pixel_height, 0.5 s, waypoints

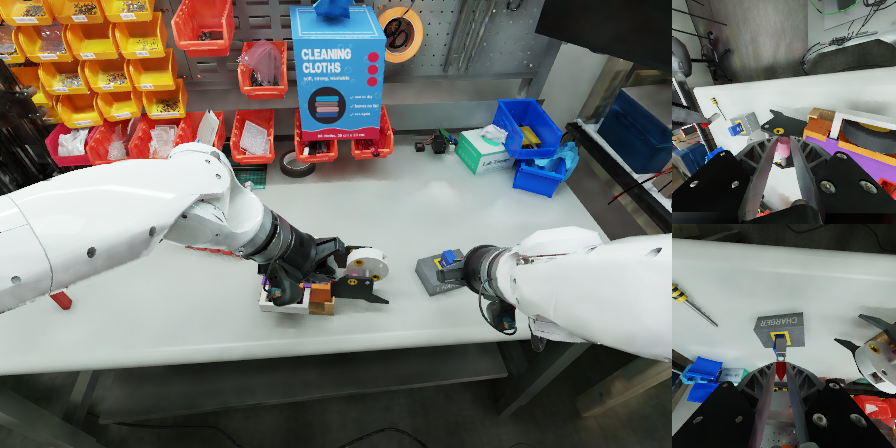R 229 523 400, 0 76 64, -99 8 -9, 11. L -11 517 370, 50 84 20, -86 50 7, 13. Camera 658, 0 73 69, 100 0 0

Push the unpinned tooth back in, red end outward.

R443251159524522561489 L330276141500500500487
